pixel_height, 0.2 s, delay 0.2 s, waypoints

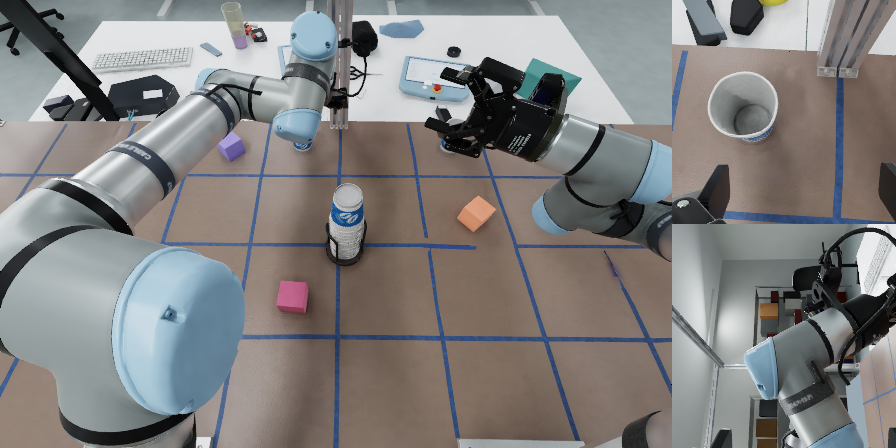R 154 308 404, -87 1 50, 0 100 0, 87. L -48 528 640, -3 87 49, 100 0 6, 88. Camera 734, 0 87 49, 100 0 0

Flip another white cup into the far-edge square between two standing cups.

R434099425500500500501 L341139265501497500500
